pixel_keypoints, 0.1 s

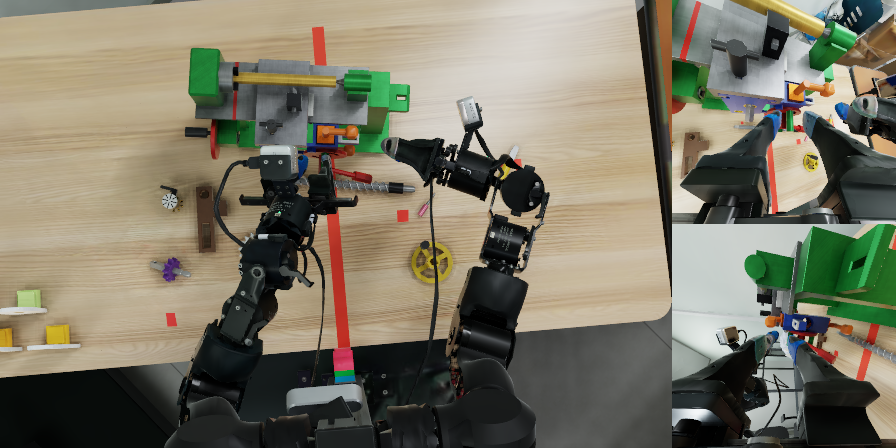R 70 -110 1242, -94 -32 12, 14 -4 99, 25. L -29 -87 1242, 27 -69 68, 94 2 -35, 28. Camera 1470, 0 -8 -100

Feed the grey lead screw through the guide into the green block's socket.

R631416500546385509552383504 L432528502479440499446436500
